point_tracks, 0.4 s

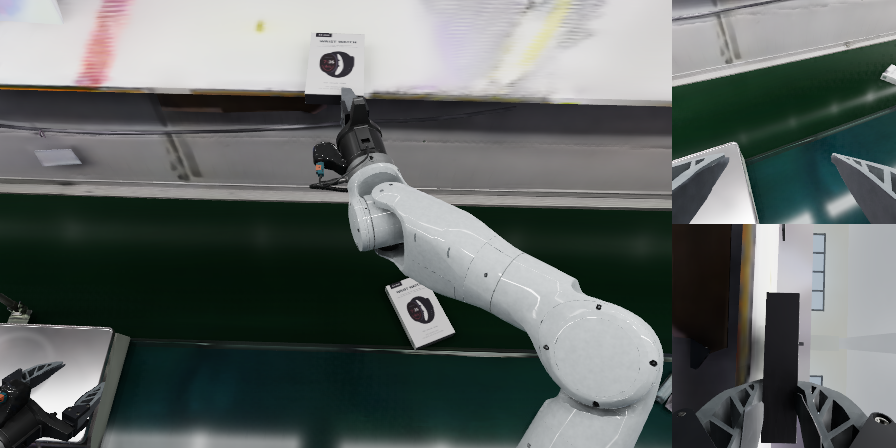R 20 -213 841, -23 -82 53, 0 -54 -84, 22. L -431 258 830, 31 -31 90, 91 36 -20, 79. Camera 1100, 1 -54 -84
0: (366.6, 150.7, 0.778)
1: (347.7, 107.4, 0.859)
2: (348.2, 88.8, 0.824)
10: (13.0, 427.1, 0.722)
11: (101.8, 390.9, 0.820)
12: (53.7, 366.2, 0.840)

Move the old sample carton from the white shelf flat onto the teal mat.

0: (386.1, 194.7, 0.726)
1: (356.5, 142.9, 0.798)
2: (356.8, 134.0, 0.782)
